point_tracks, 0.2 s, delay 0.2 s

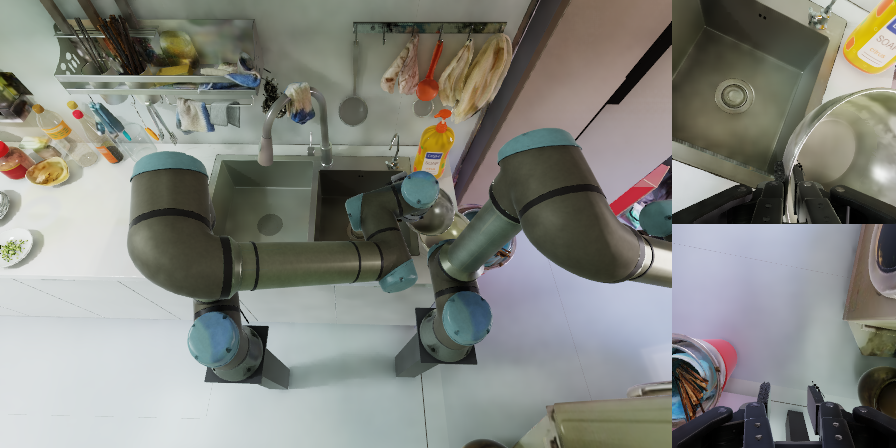R 810 115 931, 2 50 87, 15 86 -50, 33. L 206 -22 988, 12 15 98, 92 -39 -5, 8. Camera 1229, -2 -50 -87
0: (666.2, 246.6, 0.827)
1: (624.5, 257.1, 0.944)
2: (635.7, 274.7, 0.918)
10: (410.4, 208.4, 0.871)
11: (411.0, 214.7, 0.988)
12: (402.2, 218.4, 0.989)

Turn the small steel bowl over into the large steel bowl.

0: (666.2, 246.6, 0.827)
1: (624.6, 257.2, 0.944)
2: (635.7, 274.7, 0.918)
10: (432.0, 216.6, 0.913)
11: (437.1, 228.4, 1.019)
12: (431.4, 232.2, 1.021)
